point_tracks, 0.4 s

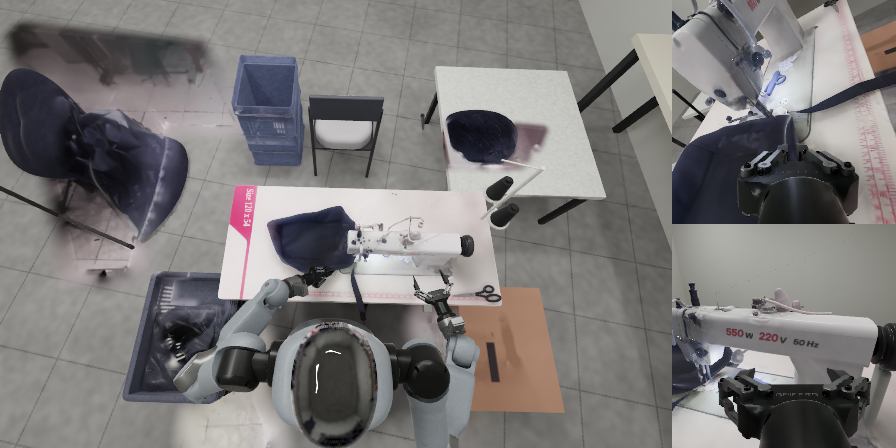R 344 185 1187, -22 -78 58, 97 -22 7, 102. L -12 192 1322, 71 -20 67, 13 98 16, 13. Camera 1337, 2 -35 -94
0: (439.4, 301.8, 1.117)
1: (411.1, 276.3, 1.182)
2: (441.5, 268.9, 1.191)
10: (311.5, 278.2, 1.241)
11: (333.6, 272.9, 1.324)
12: (332.6, 265.5, 1.319)

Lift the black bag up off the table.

10: (300.0, 274.2, 1.225)
11: (322.9, 267.6, 1.307)
12: (322.3, 263.0, 1.304)
